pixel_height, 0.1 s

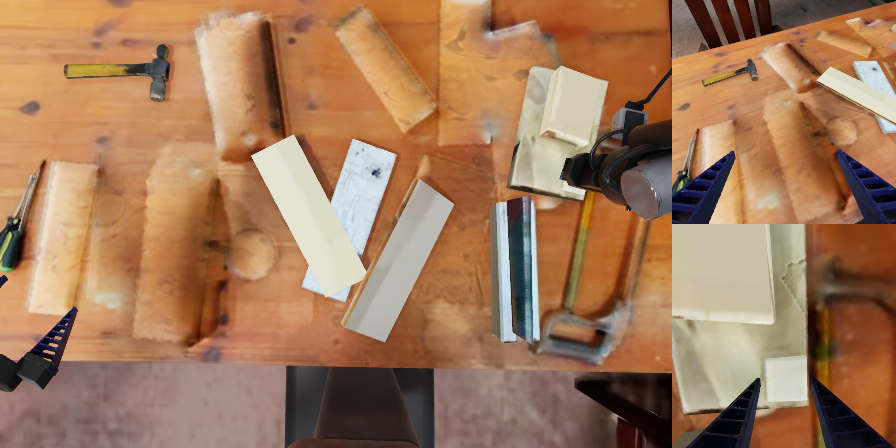R 410 795 146, 6 97 23, 97 1 -26, 51. L -413 552 -49, 31 59 75, 92 0 -38, 103. Camera 833, -4 100 8, 100 4 0

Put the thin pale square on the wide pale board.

R579179038500501500501
